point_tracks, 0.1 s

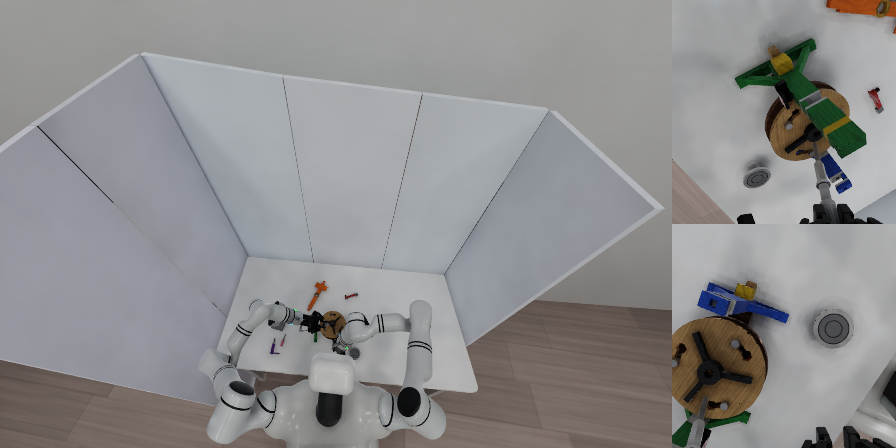R 2 549 1094, -20 65 74, 42 74 -53, 19. L -55 435 1111, 68 40 61, 29 -92 28, 14. Camera 1334, -2 -63 -77
0: (342.6, 344.2, 1.005)
1: (334.6, 348.2, 1.104)
2: (338.4, 357.2, 1.084)
10: (302.2, 319.4, 1.038)
11: (324.6, 320.1, 1.116)
12: (322.2, 328.3, 1.106)

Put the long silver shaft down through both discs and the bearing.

0: (342.6, 344.2, 1.005)
1: (334.6, 348.1, 1.104)
2: (338.4, 357.2, 1.083)
10: (302.7, 319.1, 1.036)
11: (323.8, 321.6, 1.115)
12: (323.8, 326.4, 1.104)
